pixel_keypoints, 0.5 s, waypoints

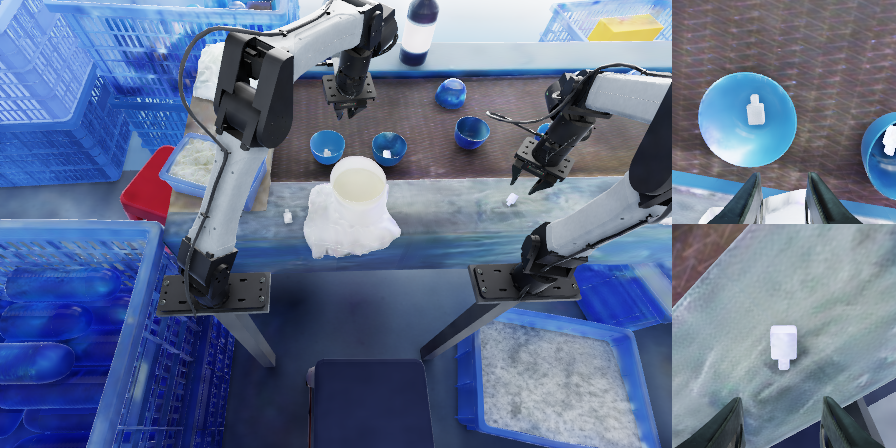R 415 -88 783, -6 54 84, 79 54 -29, 40. L 18 -251 802, -11 34 93, 97 -16 17, 23. Camera 688, 3 -50 -87

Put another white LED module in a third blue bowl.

R712389526671434525695454525 L432246428442305442426310439
